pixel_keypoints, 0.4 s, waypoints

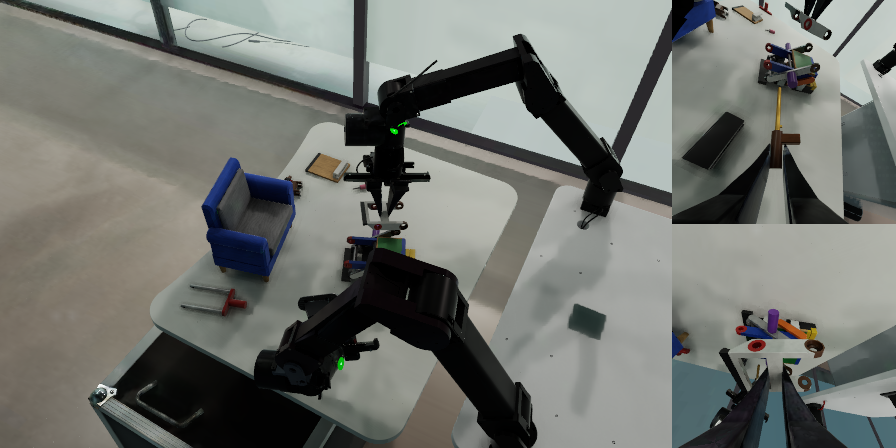R 98 -24 1222, -2 87 50, 100 -1 6, 14. L 19 199 1107, 34 -23 91, 92 -14 -38, 14. Camera 1024, 0 -66 -75

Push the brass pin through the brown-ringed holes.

R548421485539505481548506478 L513698493540644490532647487
